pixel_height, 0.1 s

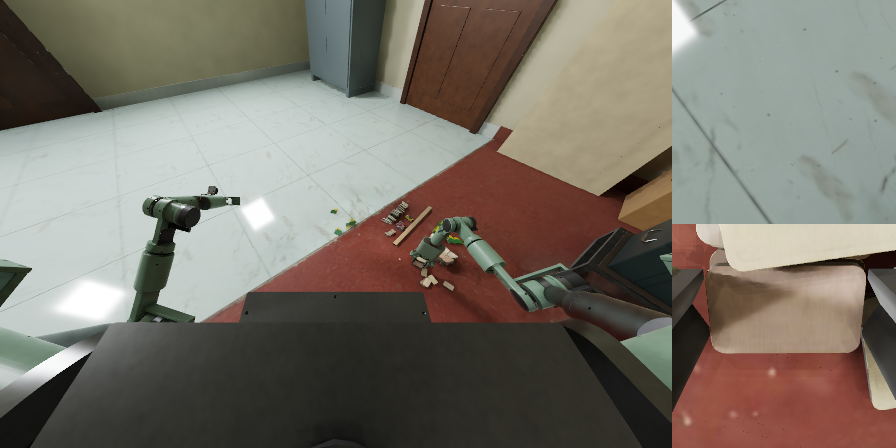R 446 917 445, 0 100 0, 83 0 -56, 48. L -455 574 570, -1 67 74, 100 3 -2, 75. Base. Camera 941, 0 79 61, 100 -1 0

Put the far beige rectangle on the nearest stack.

R419263024500500500512 L228200367 B500500500
